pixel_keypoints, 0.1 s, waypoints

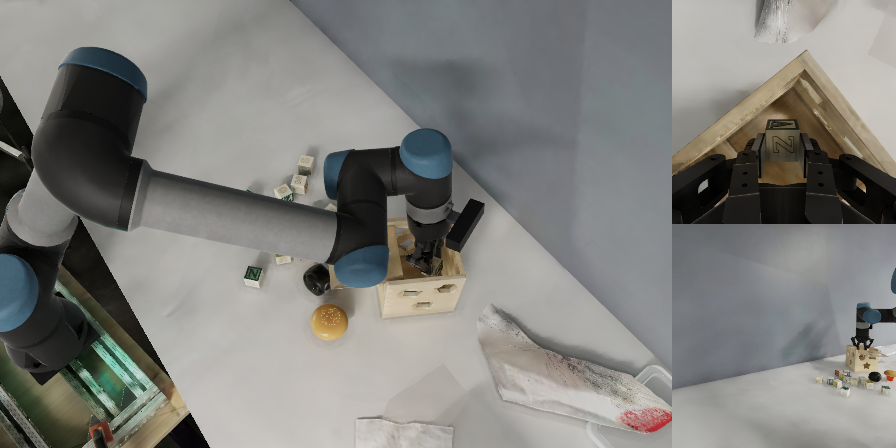R 176 65 1111, 15 60 78, -54 71 -45, 28. Camera 1089, 0 -53 -85

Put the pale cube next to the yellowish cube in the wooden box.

R588505529597555520589574527
